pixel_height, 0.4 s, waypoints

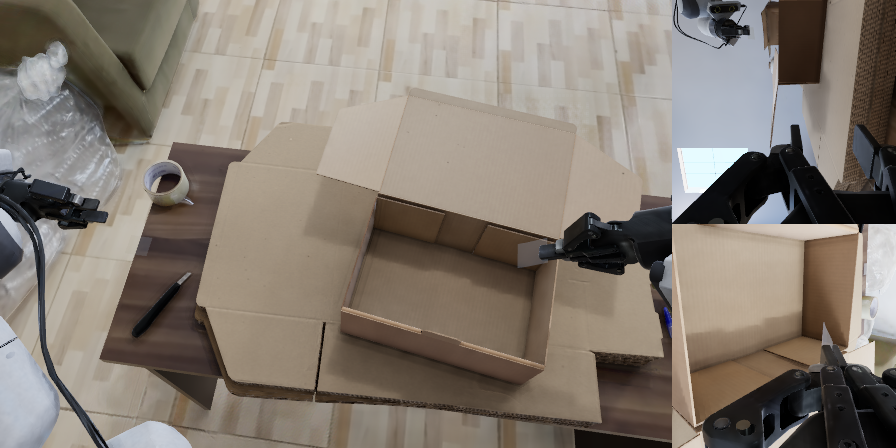R 300 677 310, -73 66 16, -64 -75 19, 1. L -431 831 463, 99 3 -12, -3 100 -1, 42. Camera 966, 0 89 46, 100 0 0

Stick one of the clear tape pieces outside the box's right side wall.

R608274233494503470499 L099235029500502496499
